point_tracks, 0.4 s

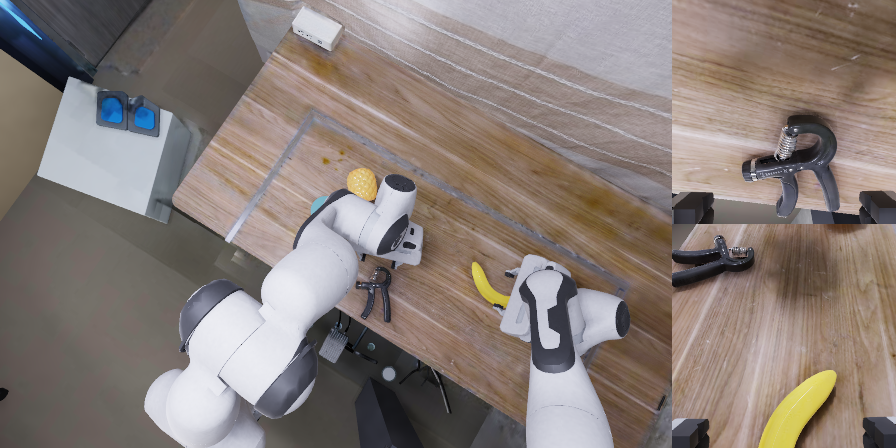R 427 169 1031, -43 -4 90, 39 -91 15, 76. L 114 98 1083, -9 66 74, 97 23 -9, 72. Camera 1181, -1 -16 -99
0: (546.9, 300.8, 0.923)
1: (497.9, 308.5, 1.024)
2: (510.5, 273.2, 1.038)
10: (386.8, 231.6, 0.994)
11: (395.6, 264.9, 1.079)
12: (361.8, 256.8, 1.087)

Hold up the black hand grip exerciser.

0: (546.9, 300.8, 0.923)
1: (497.8, 308.8, 1.024)
2: (510.6, 272.8, 1.038)
10: (395.6, 227.5, 0.999)
11: (401.2, 262.2, 1.085)
12: (366.0, 251.3, 1.090)
